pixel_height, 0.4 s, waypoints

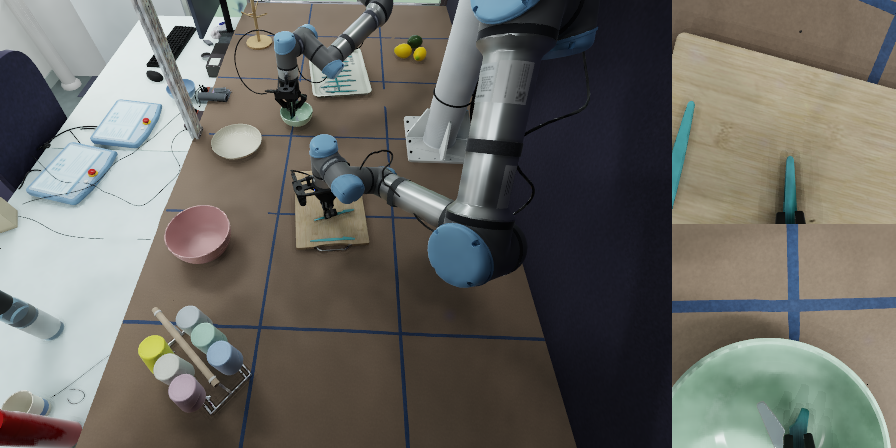R -183 957 1230, 0 100 1, -100 0 5, 10. L -29 960 700, 1 100 0, -34 0 94, 9. Camera 994, 0 82 57, 100 0 0

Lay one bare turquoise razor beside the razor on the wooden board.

R293113038499500500490 L325223052500525500491
